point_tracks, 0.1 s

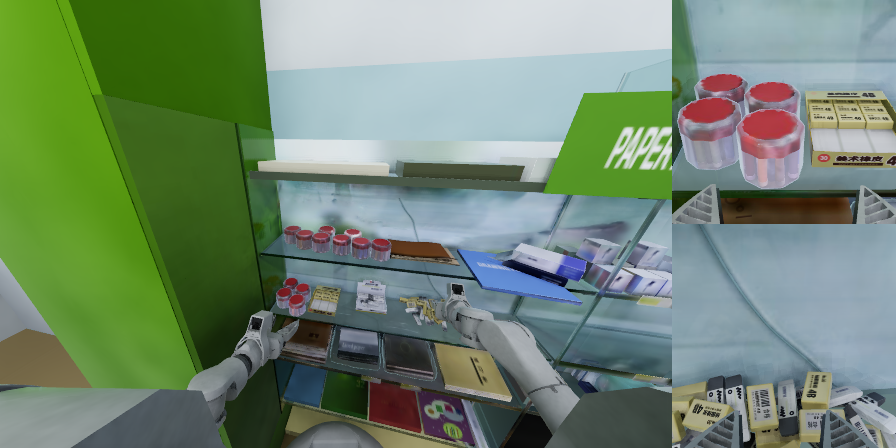R 436 332 776, 27 24 93, 95 6 -29, 46. L -183 352 679, 17 8 98, 98 9 -17, 79. Base. Camera 675, 2 -93 -36
0: (450.3, 309.9, 0.664)
1: (432.7, 303.0, 0.786)
2: (450.8, 306.0, 0.766)
10: (268.1, 338.6, 0.561)
11: (298.4, 323.8, 0.671)
12: (272.8, 318.9, 0.688)
base: (0.000, 0.000, 0.000)

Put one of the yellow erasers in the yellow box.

0: (452.3, 310.3, 0.662)
1: (434.5, 303.3, 0.784)
2: (452.5, 306.3, 0.765)
10: (268.1, 338.7, 0.561)
11: (298.4, 323.8, 0.671)
12: (272.9, 319.0, 0.688)
